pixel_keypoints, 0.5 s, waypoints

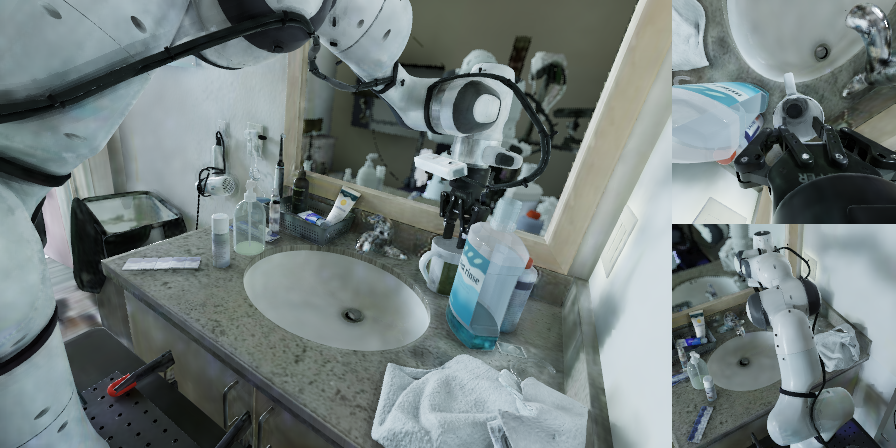R 261 34 717, -10 94 32, -24 -34 91, 49. Camera 403, 11 -92 -39

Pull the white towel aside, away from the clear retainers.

R599416416595514409580495428
